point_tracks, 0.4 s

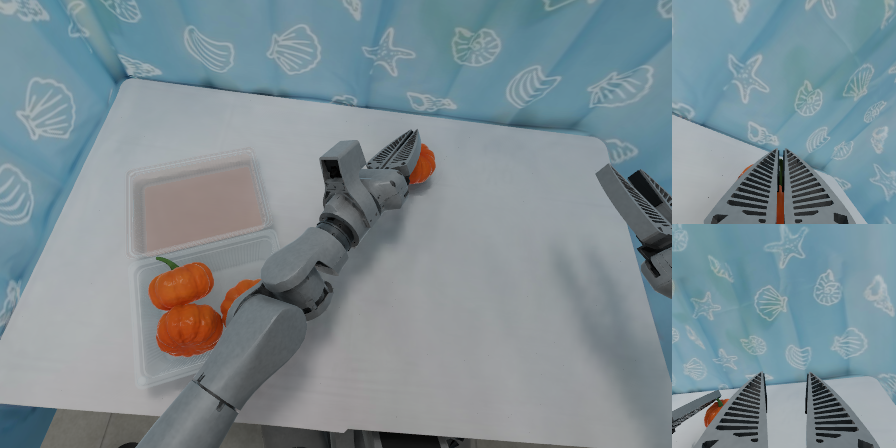R 391 -60 457, -14 -81 57, 94 6 32, 54. L 135 -152 600, 56 -68 48, 73 12 -68, 5. Camera 560, 7 -43 -90
0: (691.0, 255.8, 0.389)
1: (606.3, 176.2, 0.445)
2: (643.2, 182.1, 0.469)
10: (378.8, 179.7, 0.542)
11: (418.6, 137.8, 0.592)
12: (406.2, 138.6, 0.609)

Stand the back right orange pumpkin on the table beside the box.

0: (691.2, 255.8, 0.389)
1: (606.6, 176.2, 0.445)
2: (643.2, 182.0, 0.469)
10: (378.4, 183.6, 0.555)
11: (421.7, 142.2, 0.598)
12: (402.2, 143.0, 0.626)
